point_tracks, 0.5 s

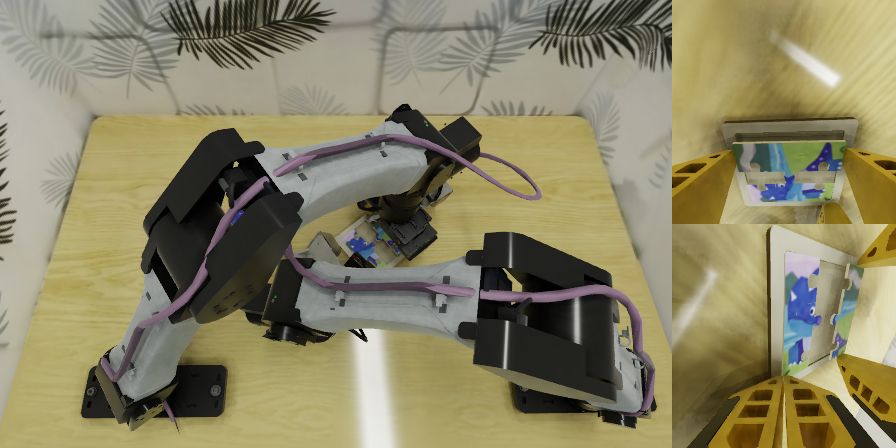R 56 86 632, 43 -15 89, 56 -73 -40, 0. L 90 6 656, 0 37 93, 63 72 -28, 81. Camera 633, 1 -37 -93
0: (338.8, 301.6, 0.526)
1: (367.0, 281.6, 0.636)
2: (374.3, 273.2, 0.628)
10: (401.2, 196.7, 0.544)
11: (410.4, 250.2, 0.641)
12: (370.1, 206.2, 0.670)

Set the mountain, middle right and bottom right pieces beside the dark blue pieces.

0: (338.8, 301.6, 0.526)
1: (366.9, 281.4, 0.636)
2: (374.2, 273.1, 0.628)
10: (403.9, 193.6, 0.538)
11: (414.6, 246.8, 0.636)
12: (373.8, 202.7, 0.665)
